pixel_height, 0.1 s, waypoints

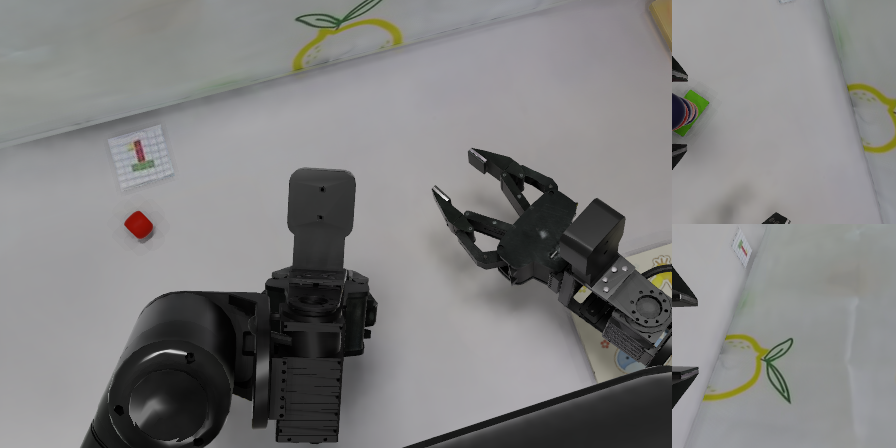R 123 804 202, -70 26 67, 69 0 72, 46. L -14 774 94, 2 92 38, 100 1 -7, 46. Camera 928, 0 98 19, 100 0 0

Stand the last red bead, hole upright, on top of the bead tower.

R460180125500500500501 L320286162500499500501
